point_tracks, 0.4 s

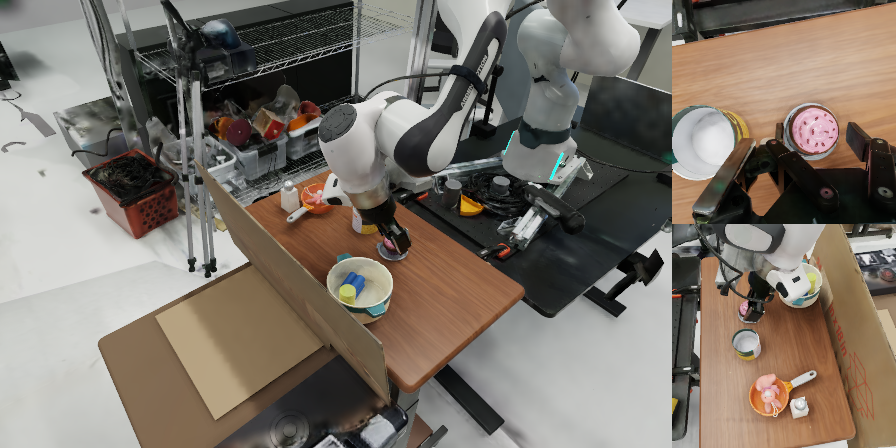R 125 36 901, 36 57 74, 46 58 -67, 67. Camera 655, 0 -75 -66
0: (377.7, 207.6, 0.812)
1: (382.8, 229.0, 0.930)
2: (405.0, 253.3, 0.872)

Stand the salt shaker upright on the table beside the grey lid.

0: (346.4, 168.7, 0.786)
1: (350.3, 199.1, 0.903)
2: (373.3, 220.6, 0.846)
